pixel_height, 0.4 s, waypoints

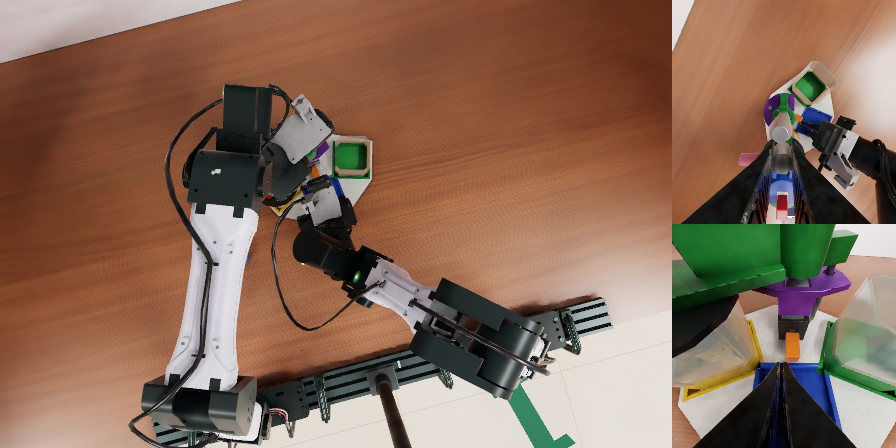R -37 868 106, -30 51 80, 93 -2 36, 5. L -68 716 141, 26 93 28, 68 3 -73, 18. Camera 888, 0 100 4, 100 0 0

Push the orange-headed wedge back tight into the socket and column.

R322191023501504502501 L294154170495502498497
